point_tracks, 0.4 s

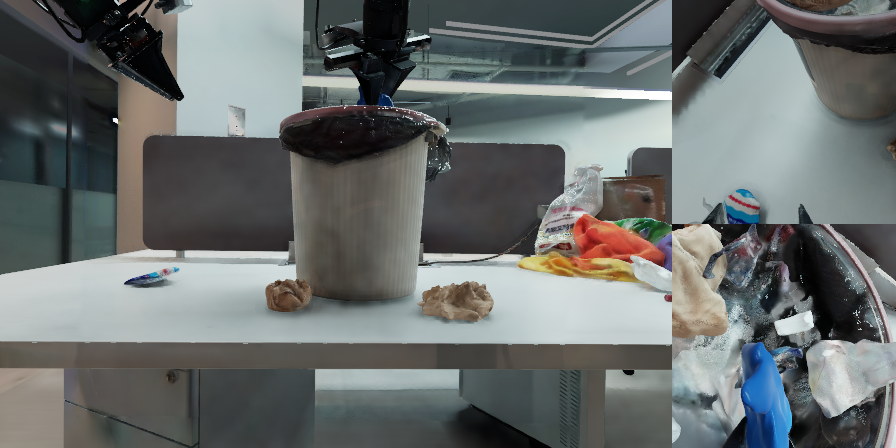R 60 -176 537, -2 71 71, 85 -35 38, 14. L -227 -181 490, 49 61 63, 62 26 -74, 35. Camera 112, 2 -100 -1
0: (385.9, 16.5, 0.452)
1: (366.9, 108.7, 0.530)
2: (385.1, 103.5, 0.543)
10: (89.0, 4.2, 0.414)
11: (175.8, 91.3, 0.469)
12: (164.3, 91.6, 0.510)

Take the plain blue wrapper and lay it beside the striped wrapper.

0: (380.4, -9.2, 0.431)
1: (342.1, 83.9, 0.507)
2: (352.1, 83.3, 0.519)
10: (66.1, -21.4, 0.407)
11: (165.2, 55.6, 0.444)
12: (162.4, 63.0, 0.492)
